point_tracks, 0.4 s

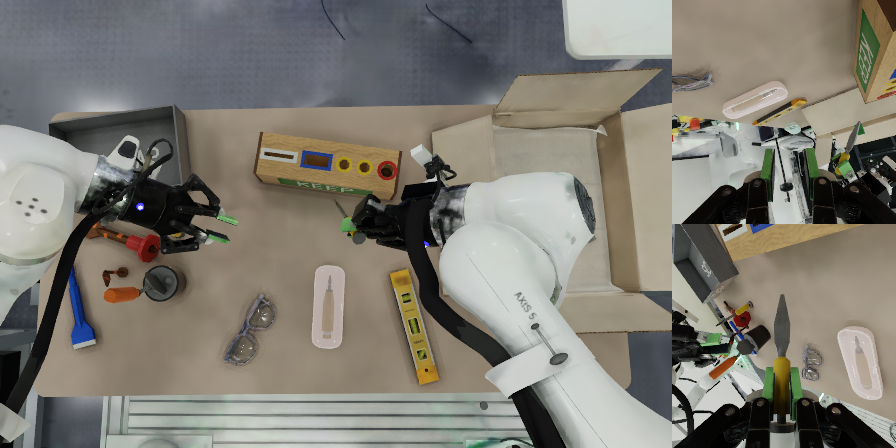R 26 6 715, -74 7 67, 60 51 61, 16. L -187 9 740, 76 31 57, 45 -89 -11, 30. Camera 904, -1 -11 -99
0: (414.6, 222.8, 0.635)
1: (345.2, 222.2, 0.704)
2: (357.8, 233.2, 0.726)
10: (155.3, 205.6, 0.672)
11: (231.9, 216.3, 0.737)
12: (219.5, 242.2, 0.743)

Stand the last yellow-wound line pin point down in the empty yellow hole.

0: (410.0, 195.3, 0.634)
1: (346.4, 203.9, 0.713)
2: (353.5, 212.2, 0.723)
10: (118.9, 209.0, 0.672)
11: (196.4, 214.3, 0.749)
12: (186.6, 241.3, 0.751)
